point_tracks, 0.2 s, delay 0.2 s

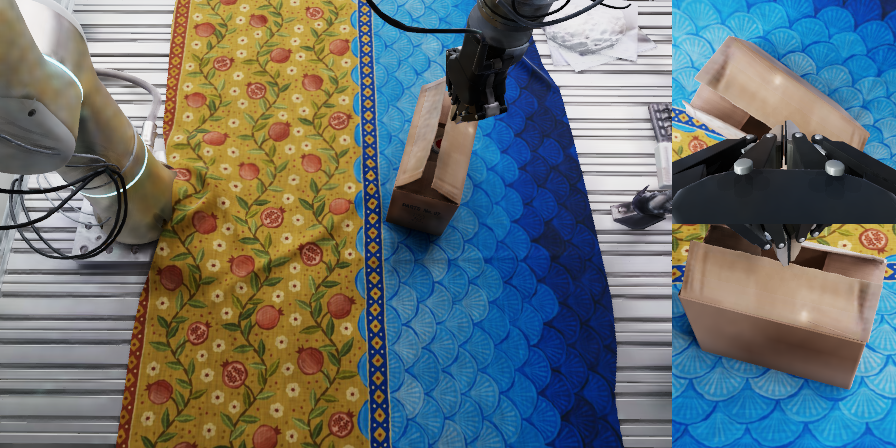R 186 -162 723, -1 37 93, 32 88 -35, 1. Camera 826, 0 -37 -93
0: (484.6, 59.4, 0.612)
1: (458.4, 109.3, 0.727)
2: (464.2, 120.6, 0.720)

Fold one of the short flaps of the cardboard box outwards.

0: (475.6, 73.1, 0.635)
1: (451.9, 119.6, 0.750)
2: (457.2, 130.3, 0.742)
